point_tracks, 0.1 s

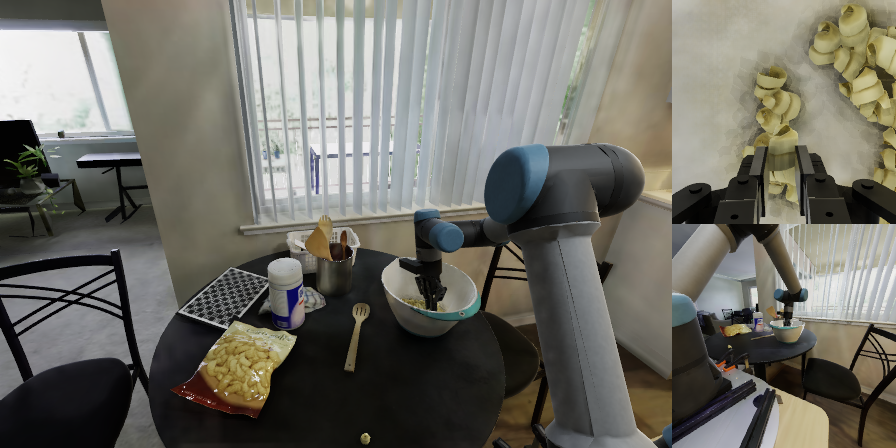R 299 255 1021, 10 98 18, -36 -14 92, 16. Camera 744, 0 -91 -41
0: (429.4, 268.8, 0.999)
1: (434.8, 307.3, 1.004)
2: (427.7, 303.1, 1.037)

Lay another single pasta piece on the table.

0: (435.5, 259.6, 0.961)
1: (436.7, 297.8, 0.986)
2: (429.4, 292.1, 1.017)
